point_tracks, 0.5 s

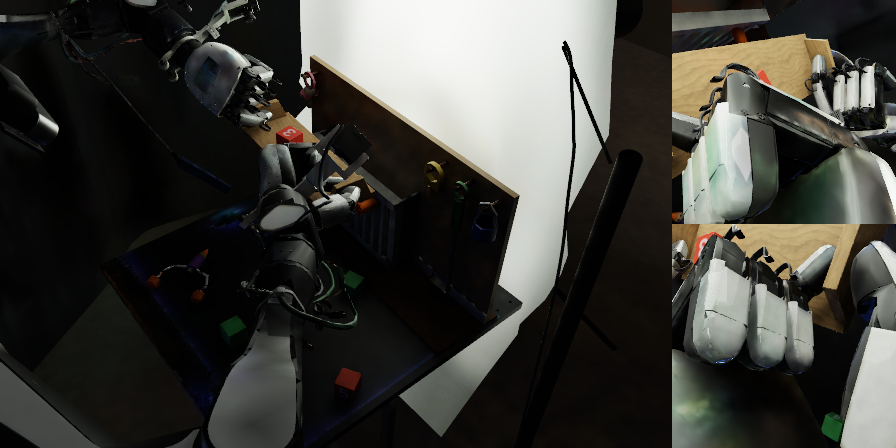R 15 -46 881, 58 27 77, 56 55 -62, 8, tips 37 88 62, 38 53 68, 24 73 2, 39 70 -12, 51 69 -27. L -119 -180 1031, 44 44 78, 55 56 -62, 8, tips 13 -92 84, 11 -57 84, 14 -77 23, 30 -77 13, 48 -76 3. Camera 775, 0 -75 -67
0: (291.2, 159.5, 0.789)
1: (341.0, 185.0, 0.890)
2: (352.6, 195.5, 0.872)
3: (0.037, 0.088, 0.062)
4: (0.038, 0.053, 0.068)
5: (0.024, 0.073, 0.002)
6: (0.039, 0.070, -0.012)
7: (0.051, 0.069, -0.027)
10: (218.2, 65.2, 0.937)
11: (266.2, 116.3, 1.022)
12: (257.8, 108.4, 1.040)
13: (0.013, -0.092, 0.084)
14: (0.011, -0.057, 0.084)
15: (0.014, -0.077, 0.023)
16: (0.030, -0.077, 0.013)
17: (0.048, -0.076, 0.003)

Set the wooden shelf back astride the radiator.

0: (334.8, 144.8, 0.807)
1: (378.6, 171.7, 0.907)
2: (387.6, 178.9, 0.895)
10: (250.5, 57.6, 0.949)
11: (293.5, 106.8, 1.038)
12: (287.0, 101.5, 1.050)
